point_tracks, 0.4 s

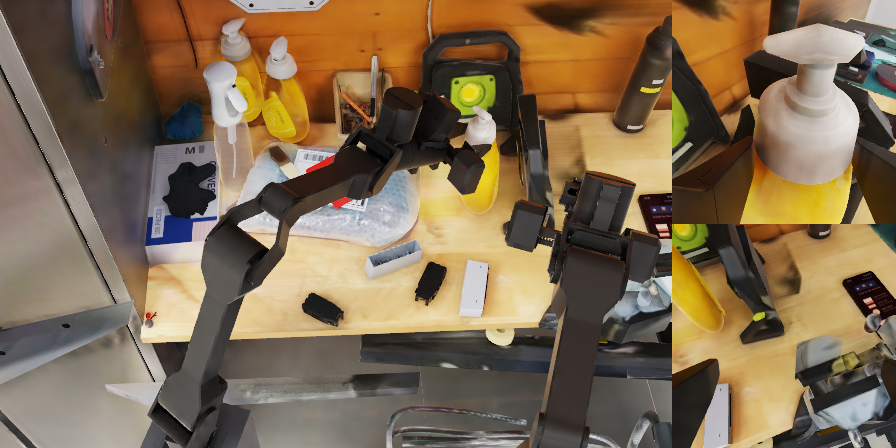R 334 8 1084, 25 -21 95, 94 27 -19, 86. L 224 -138 1267, 85 -20 48, 48 65 -59, 48. Camera 1175, 0 -56 -83
0: (582.4, 250.7, 0.971)
1: (540.2, 219.4, 1.094)
2: (617.3, 240.3, 1.074)
10: (414.8, 149.7, 1.209)
11: (487.4, 151.0, 1.247)
12: (462.7, 126.4, 1.287)

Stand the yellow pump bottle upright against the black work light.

0: (582.4, 250.7, 0.971)
1: (540.2, 219.3, 1.094)
2: (617.4, 240.2, 1.074)
10: (432.7, 130.1, 1.203)
11: (497.6, 146.1, 1.257)
12: (475.5, 123.2, 1.294)
